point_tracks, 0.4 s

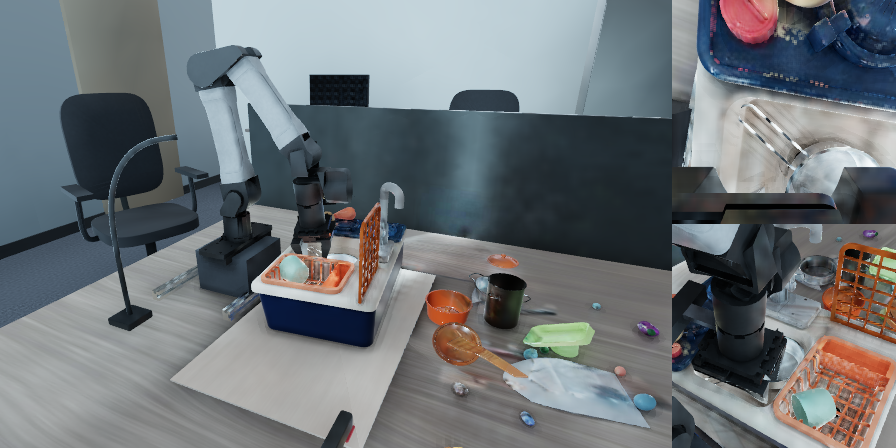R -47 96 894, 11 87 48, 99 -4 -16, 38. Camera 369, 0 -94 -35
0: (307.2, 219.9, 0.837)
1: (302.3, 267.1, 0.899)
2: (327.7, 266.5, 0.890)

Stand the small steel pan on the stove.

0: (308.9, 219.4, 0.839)
1: (304.7, 266.9, 0.900)
2: (329.9, 265.9, 0.891)
